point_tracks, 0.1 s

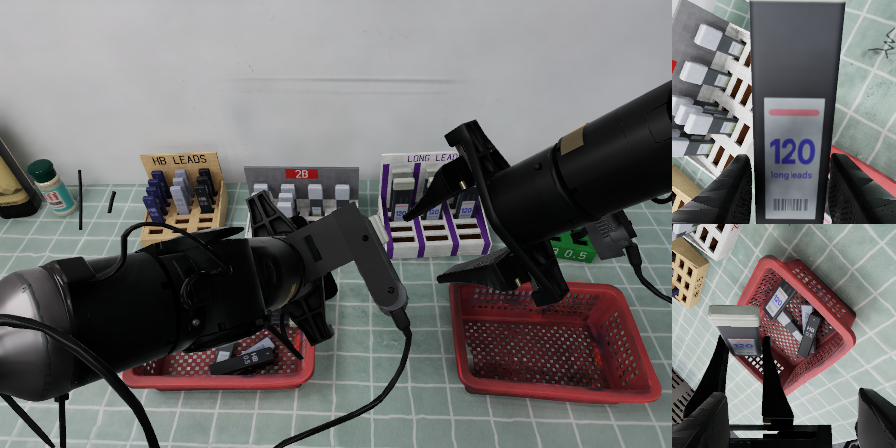R 88 15 390, -56 34 75, 46 89 -6, 53. L -27 39 480, 20 0 98, 42 90 -9, 31. Camera 553, -2 -68 -73
0: (570.1, 184.4, 0.300)
1: (418.1, 204.3, 0.393)
2: (458.0, 279.0, 0.388)
10: (272.8, 271.6, 0.363)
11: (320.9, 282.1, 0.478)
12: (301.1, 238.7, 0.483)

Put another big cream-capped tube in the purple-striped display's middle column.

0: (547.0, 178.1, 0.303)
1: (399.5, 200.4, 0.394)
2: (433.9, 279.4, 0.382)
10: (299.1, 294.4, 0.352)
11: (354.1, 288.5, 0.463)
12: (341.8, 260.6, 0.467)
